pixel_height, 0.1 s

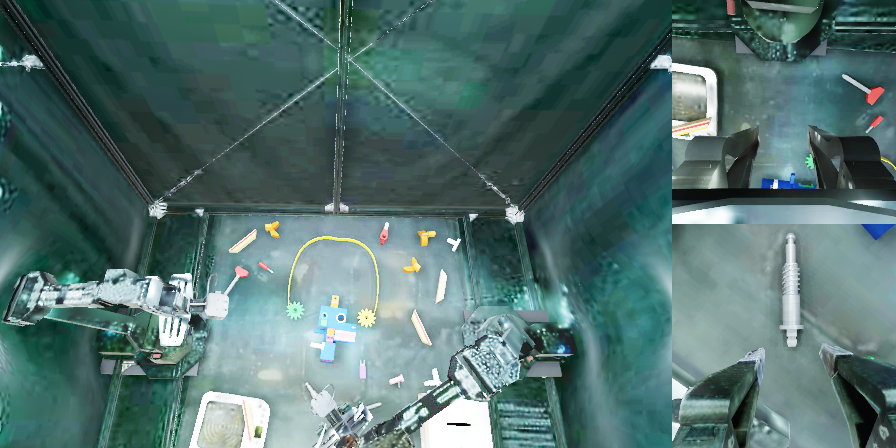R 14 1157 21, -29 90 33, 77 1 64, 38. L -315 955 229, 8 100 1, -1 -1 100, 40. Camera 1231, 2 90 44, 100 -2 0

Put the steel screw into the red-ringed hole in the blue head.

R331418052500501499496 L191319276500500500501
